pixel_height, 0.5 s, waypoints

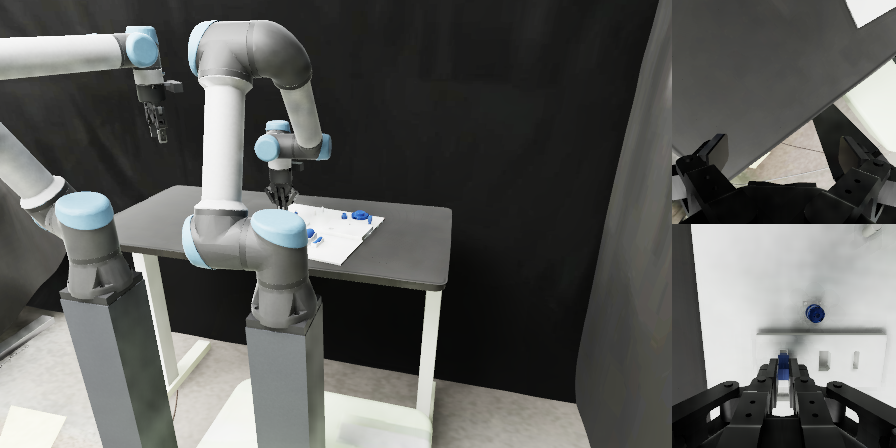R -187 534 1409, 0 100 0, 91 0 -42, 8. L -531 258 1304, -1 100 3, 56 3 -83, 85. Camera 585, 0 38 92, 100 1 0

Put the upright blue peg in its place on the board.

R283213044500499500492 L159138326
